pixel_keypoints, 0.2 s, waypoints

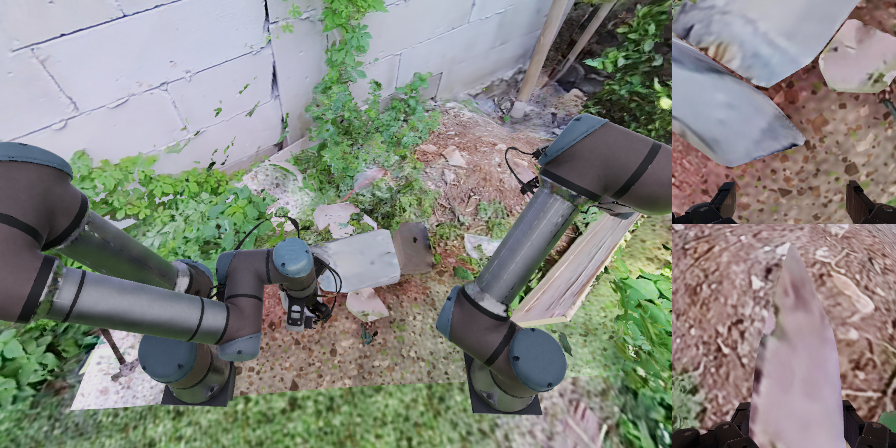R 694 -129 1323, -3 30 95, 89 -42 16, 73. L -78 227 1000, 2 54 84, 80 50 -34, 88. Camera 1123, -2 -54 -84

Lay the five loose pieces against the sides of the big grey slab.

R717420487689448490705436487 L467601499487644499456609499
